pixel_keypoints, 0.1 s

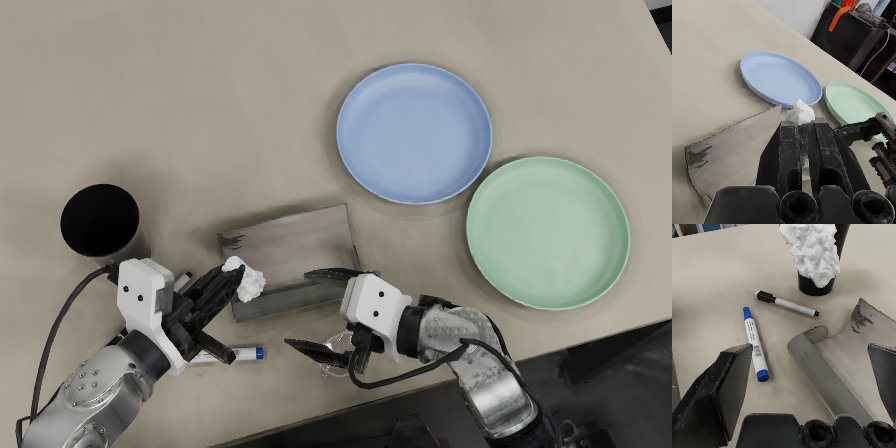R -32 91 870, -92 -15 36, 28 -91 32, 66. L -101 46 814, 63 -61 48, 76 35 -55, 6. Camera 942, 0 -35 -94

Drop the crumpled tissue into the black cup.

R604634503489694505498567504 L288688481370551499354543493
